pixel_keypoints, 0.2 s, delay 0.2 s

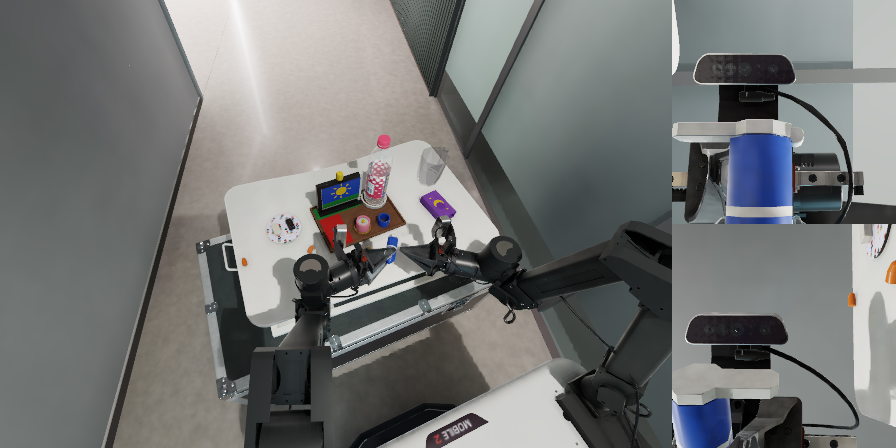R 154 61 657, -97 -21 13, -1 55 83, 0. L 114 65 629, 90 -36 24, 0 -56 -83, 22. Camera 709, 0 -56 -83

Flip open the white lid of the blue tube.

R613556507560535508559541508 L503580500553542515553549486
